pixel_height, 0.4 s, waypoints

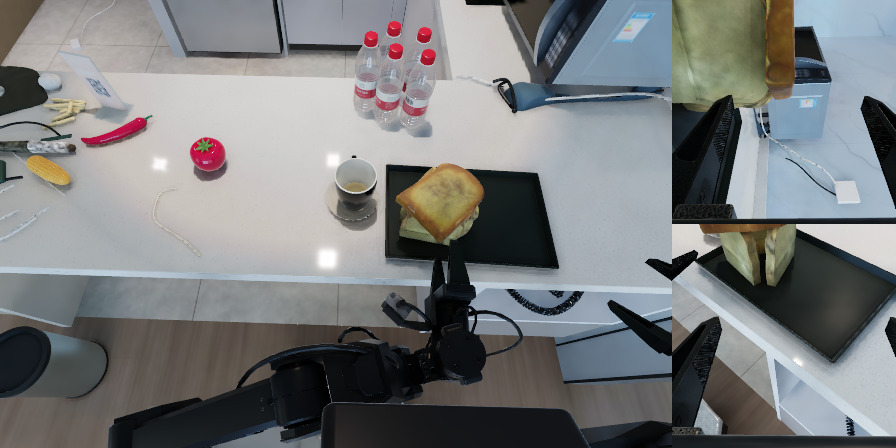R 451 508 150, -59 26 76, 79 0 61, 101. L 189 562 219, 8 0 100, 3 -100 -1, 82. Camera 693, 0 89 45, 100 0 0

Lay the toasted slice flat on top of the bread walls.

R637286185500500499501 L453271158500500498519
